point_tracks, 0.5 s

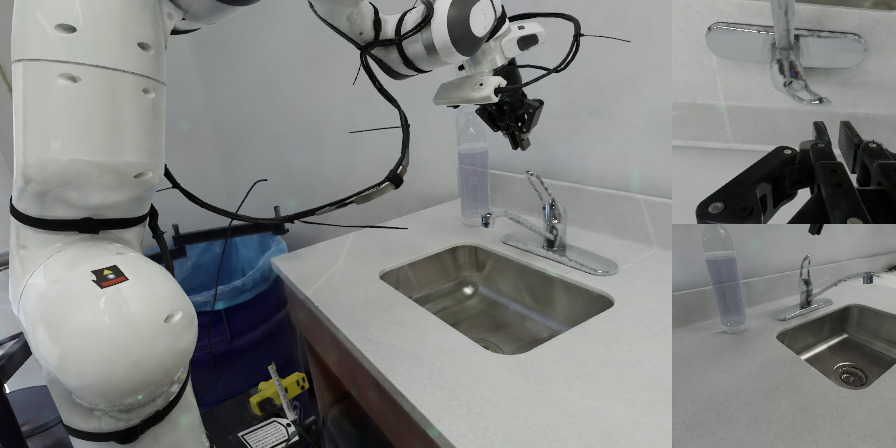R 349 -154 816, 49 73 47, -50 -20 84, 15. Camera 416, -15 -93 -33
0: (500.2, 86.9, 0.759)
1: (528.2, 143.1, 0.801)
2: (512.2, 142.3, 0.831)

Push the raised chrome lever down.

0: (517.6, 116.4, 0.799)
1: (543.3, 168.2, 0.842)
2: (527.6, 166.4, 0.872)
